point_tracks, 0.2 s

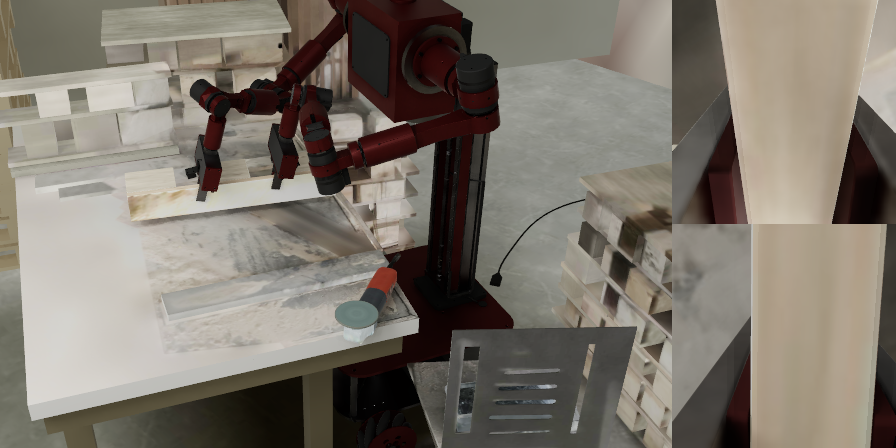R -375 -81 2317, -27 77 58, -24 -63 73, 16. L -171 -116 2354, -23 77 59, 24 63 -73, 16. Camera 1270, 0 -84 -54
0: (208.7, 159.3, 2.248)
1: (201.6, 198.6, 2.304)
2: (200.0, 190.7, 2.330)
10: (283.5, 147.5, 2.283)
11: (276.6, 186.5, 2.341)
12: (274.2, 178.9, 2.367)

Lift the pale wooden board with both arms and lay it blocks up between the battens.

0: (208.4, 162.0, 2.250)
1: (200.9, 199.7, 2.311)
2: (199.6, 195.4, 2.325)
10: (282.5, 148.4, 2.295)
11: (275.1, 185.8, 2.357)
12: (273.3, 181.7, 2.372)
